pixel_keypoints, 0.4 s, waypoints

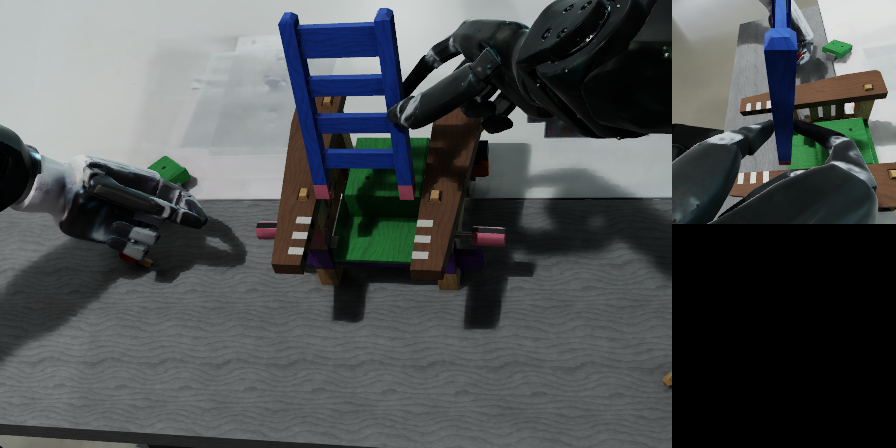R 46 -91 710, -71 40 57, 22 -64 73, 14, tips 3 93 172, 5 131 183, -7 91 119, -28 92 121, -46 95 119. L -124 -3 858, 93 28 -22, 26 -13 96, 3, tips 14 111 161, 16 142 167, 22 103 108, 41 105 108, 58 110 105. Camera 720, -19 -61 -77

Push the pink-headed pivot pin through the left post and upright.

R688215510557345516562324502t500500500i500500500m500500500 L256443500372495498364498503t500500500i500500500
